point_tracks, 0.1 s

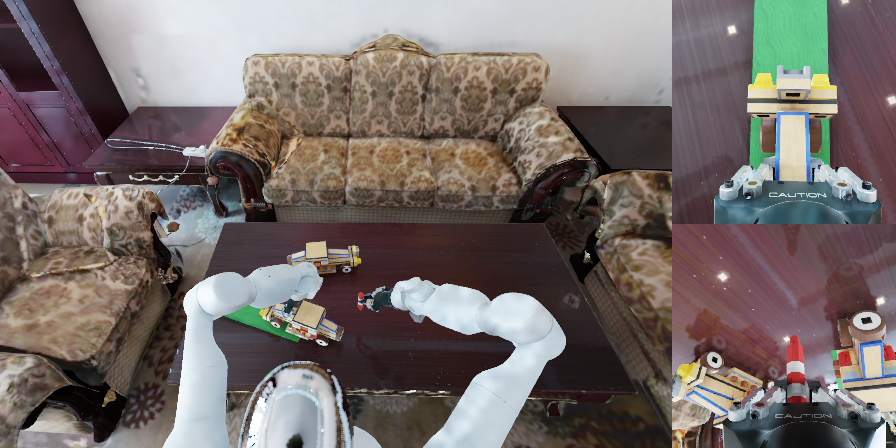R 94 278 1249, -56 21 80, -58 59 -56, 19. L -189 345 1318, -29 59 76, 35 -67 65, 31. Camera 1262, -3 -70 -71
0: (383.9, 298.8, 1.153)
1: (364.7, 296.0, 1.260)
2: (358.9, 303.7, 1.238)
10: (293.1, 300.5, 1.228)
11: (289.9, 307.9, 1.335)
12: (284.0, 319.1, 1.302)

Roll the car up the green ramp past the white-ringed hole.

0: (383.9, 298.8, 1.153)
1: (363.3, 297.9, 1.254)
2: (360.3, 301.8, 1.243)
10: (288.4, 298.5, 1.231)
11: (284.9, 306.3, 1.337)
12: (279.4, 316.3, 1.306)
